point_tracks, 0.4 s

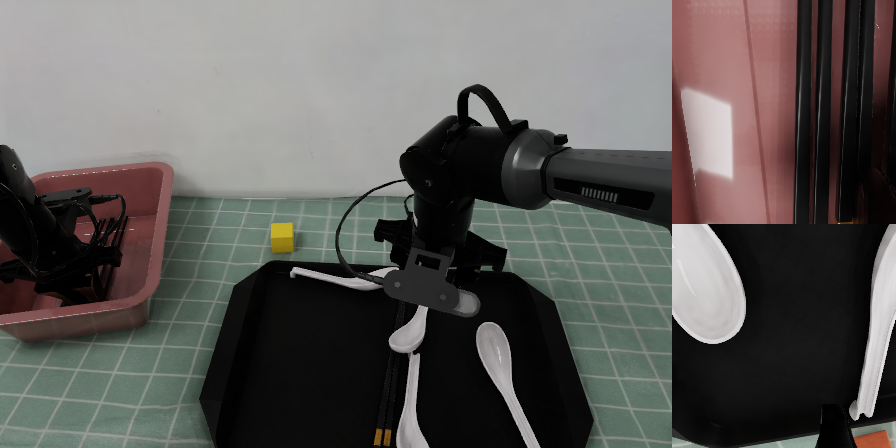R 123 62 608, 13 53 84, -93 -23 29, 48. L -334 95 661, 10 65 76, 99 -15 0, 18. Camera 529, -1 -75 -66
0: (440.1, 221.9, 0.507)
1: (462.7, 281.0, 0.598)
2: (408.6, 266.8, 0.617)
10: (38.5, 238.9, 0.570)
11: (102.2, 292.4, 0.661)
12: (74.2, 296.5, 0.661)

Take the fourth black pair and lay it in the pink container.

0: (434.9, 231.1, 0.531)
1: (451.4, 284.7, 0.624)
2: (410.8, 273.9, 0.639)
10: (31.0, 230.0, 0.546)
11: (101.4, 285.8, 0.637)
12: (69.2, 290.7, 0.638)
